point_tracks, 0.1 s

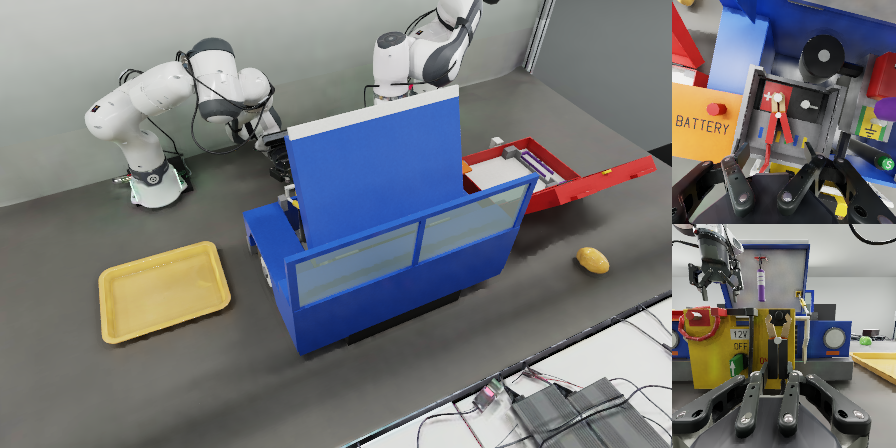R -124 -135 1499, 41 65 -64, -91 29 -29, 30. L 152 -171 1322, 7 76 65, -77 46 -45, 85. Camera 1077, 0 -70 -71
0: (285.0, 161.1, 1.576)
1: (304.8, 180.0, 1.506)
2: (290.1, 184.1, 1.491)
10: (389.8, 126.0, 1.244)
11: (376.2, 171.4, 1.298)
12: (402.7, 156.6, 1.345)

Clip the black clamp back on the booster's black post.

0: (283.8, 161.5, 1.574)
1: (299.4, 181.6, 1.500)
2: (293.5, 183.3, 1.494)
